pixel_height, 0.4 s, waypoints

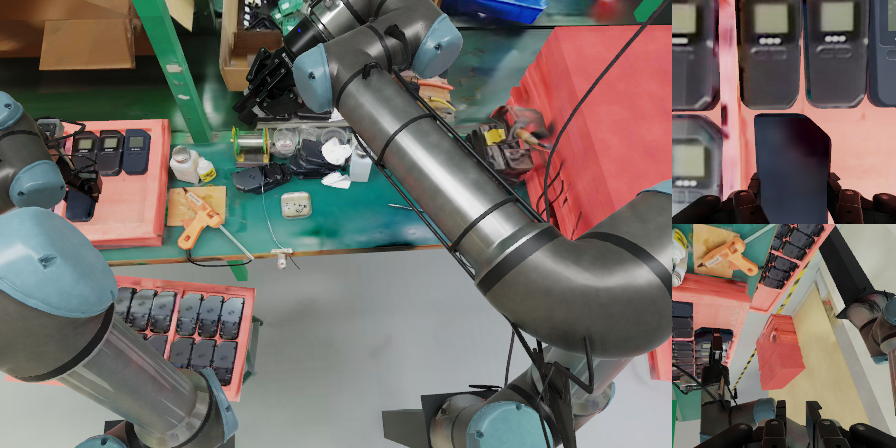R -110 600 433, -72 51 -46, 43 -19 -88, 20. L -506 926 431, 0 100 0, 100 0 6, 54. Camera 1035, 5 92 38, 100 -5 0

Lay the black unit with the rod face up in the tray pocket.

R246112434500500500501 L085201091500500500460
